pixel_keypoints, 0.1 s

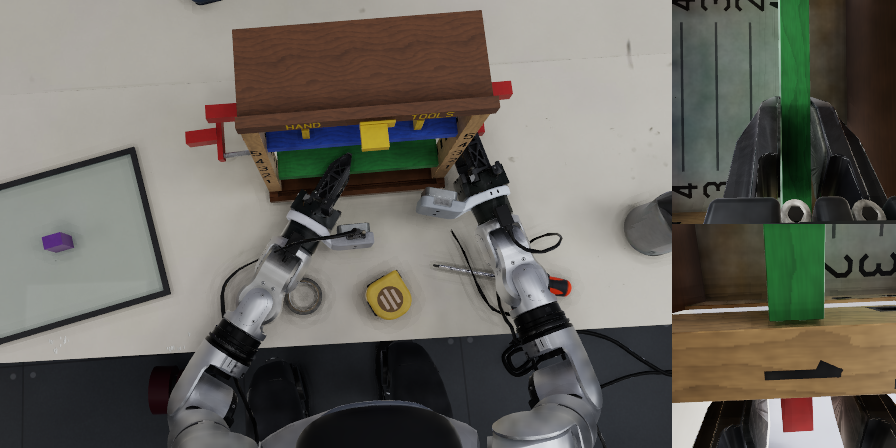R 166 -124 792, -33 -93 16, 1 -18 -98, 34. L 13 -81 786, 50 -85 15, 0 17 98, 13. Camera 831, 0 -17 -99

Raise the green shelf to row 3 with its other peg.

R655486500618371497627354504 L463524499508413490509407507
